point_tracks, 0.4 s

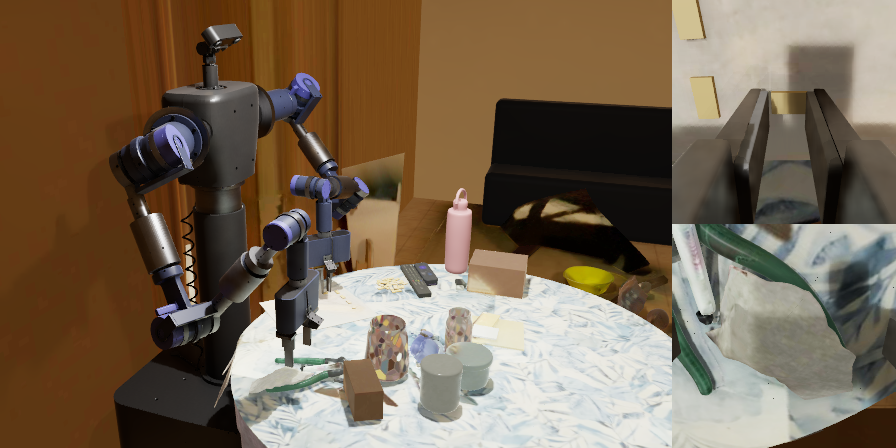R -85 286 1494, -1 94 35, -36 33 -87, 90. L -32 191 1970, 1 94 34, -91 15 -38, 16. Camera 878, 0 -94 -34
0: (297.9, 303.0, 1.451)
1: (308.1, 338.8, 1.542)
2: (288.1, 362.7, 1.446)
10: (324.5, 250.8, 1.929)
11: (319.6, 289.2, 1.963)
12: (330.6, 287.0, 1.977)

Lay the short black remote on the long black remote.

10: (324.7, 248.5, 1.926)
11: (317.4, 287.4, 1.958)
12: (333.2, 284.3, 1.977)
